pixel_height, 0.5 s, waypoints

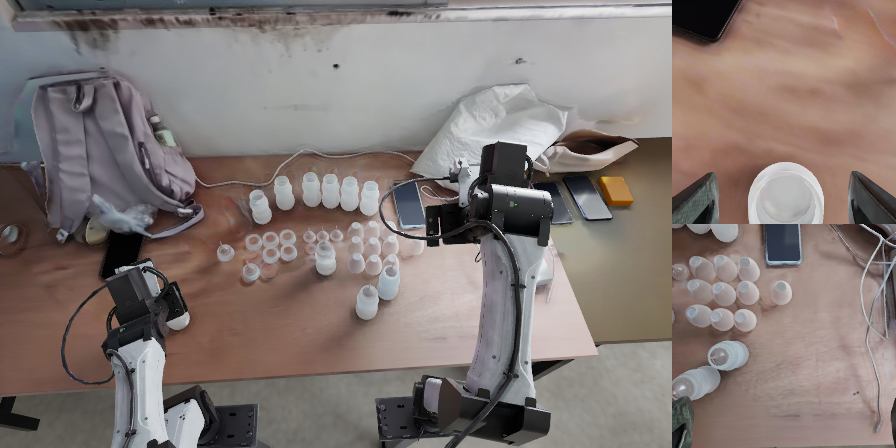R 216 608 393, 0 88 48, 100 -2 4, 98. L -392 810 342, -29 75 59, 90 0 43, 64. Camera 933, -1 83 55, 100 1 0

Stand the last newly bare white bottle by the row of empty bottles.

R459227325500500500500 L163304107496500499483
